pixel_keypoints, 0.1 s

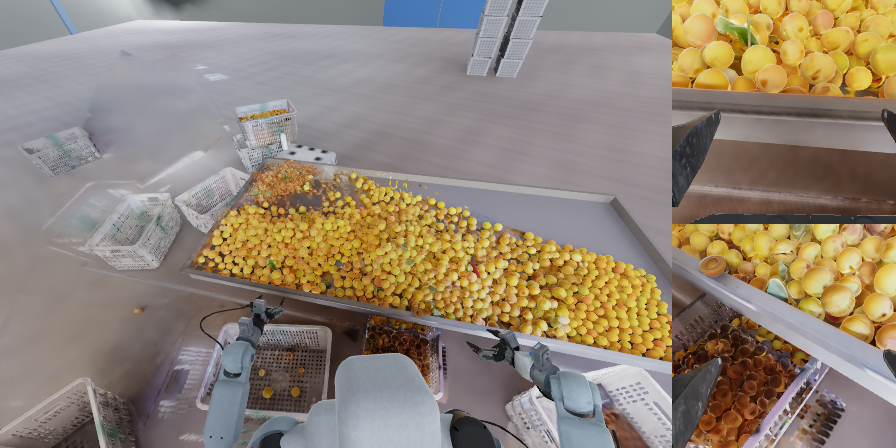R 514 407 958, -37 -10 92, 90 -31 32, 101. L -267 308 1118, 17 -43 89, 98 6 -16, 99. Camera 1504, -2 -70 -72

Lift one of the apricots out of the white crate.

L432654506454626513431625508
